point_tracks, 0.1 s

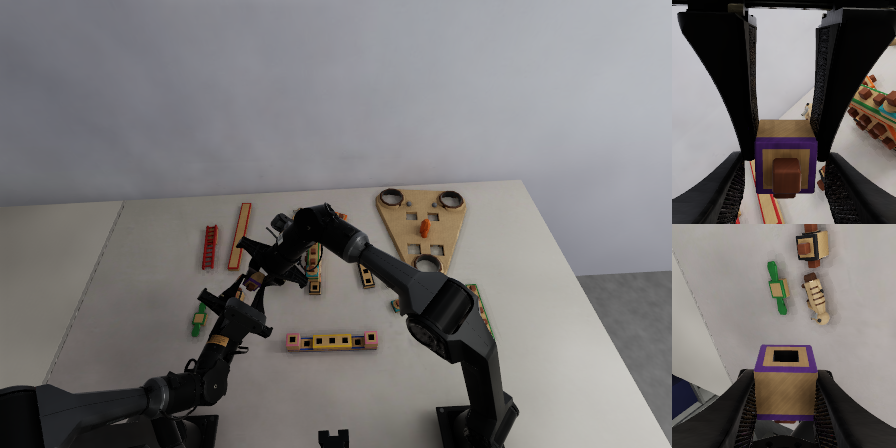R -171 114 754, -62 50 60, 76 57 32, 31. L -187 136 755, 21 -66 72, 76 58 31, 46. Camera 887, -3 -62 -79
0: (287.3, 251.6, 0.682)
1: (247.4, 270.7, 0.746)
2: (267.0, 282.8, 0.762)
10: (225.8, 336.0, 0.668)
11: (262.5, 294.5, 0.765)
12: (237.2, 278.7, 0.745)

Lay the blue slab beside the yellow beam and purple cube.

0: (287.5, 251.0, 0.681)
1: (253.4, 273.5, 0.750)
2: (261.1, 278.3, 0.756)
10: (215.5, 345.7, 0.646)
11: (252.1, 300.8, 0.745)
12: (225.7, 285.6, 0.723)
